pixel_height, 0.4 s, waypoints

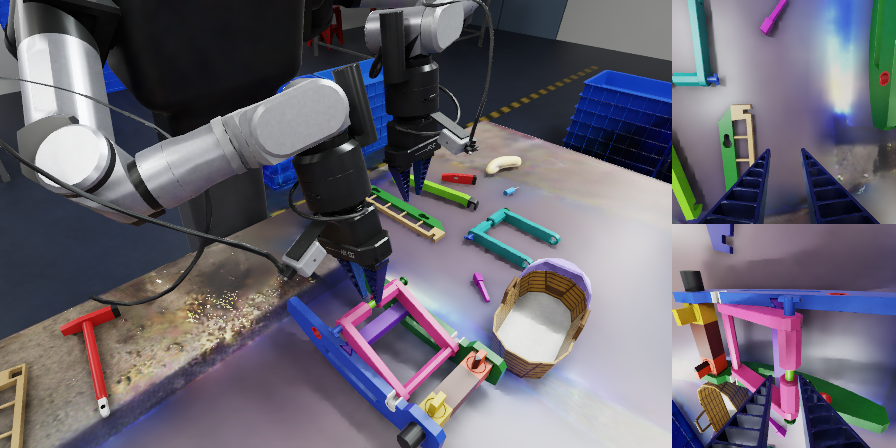R 50 446 415, 24 94 -26, -63 35 70, 28. L 145 413 642, 14 98 -16, -74 0 -67, 32. Camera 550, 0 60 80, 100 0 0

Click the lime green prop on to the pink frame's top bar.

R367281128500500499501 L413194137500500500501
